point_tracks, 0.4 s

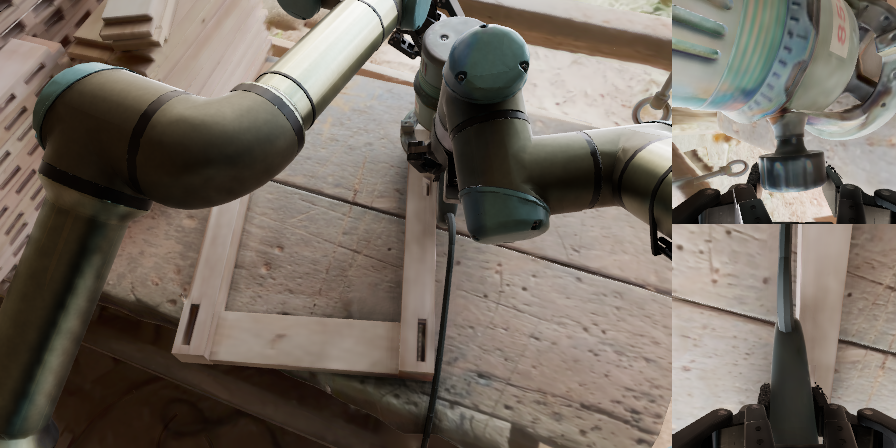R 173 -76 767, 10 23 97, -99 -6 12, 35. L 203 -300 894, 73 57 38, -60 26 76, 52. Camera 768, -8 -52 -85
0: (461.6, 142.9, 0.650)
1: (469.2, 174.3, 0.763)
2: (432.1, 172.5, 0.770)
10: (405.3, 3.8, 0.848)
11: (436.1, 64.1, 0.921)
12: (467.7, 42.9, 0.866)

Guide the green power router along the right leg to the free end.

0: (462.0, 142.4, 0.650)
1: (457.7, 173.1, 0.765)
2: (444.0, 172.5, 0.767)
10: (404.3, 3.0, 0.848)
11: (431.4, 66.1, 0.928)
12: (472.2, 38.2, 0.857)
